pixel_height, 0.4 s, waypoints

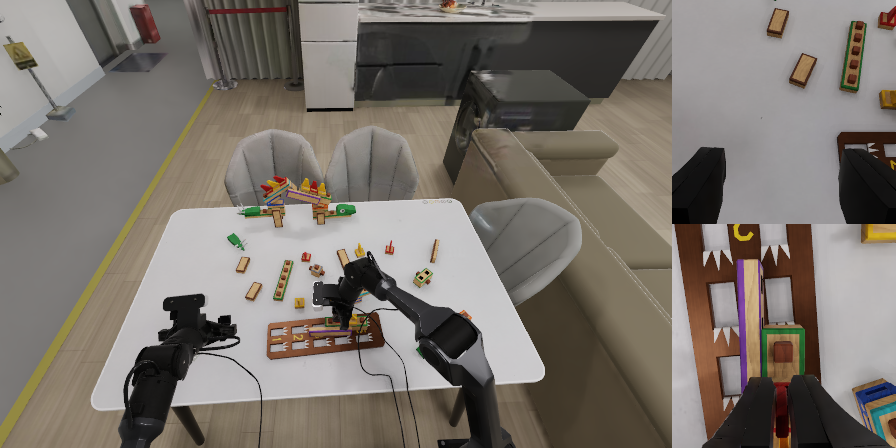R 3 820 417, -26 97 -2, -2 2 100, 5. L -294 674 323, -7 73 68, 100 1 8, 60. Camera 907, 0 72 69, 100 0 0

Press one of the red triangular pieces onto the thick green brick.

R337313090502499501495 L210322234
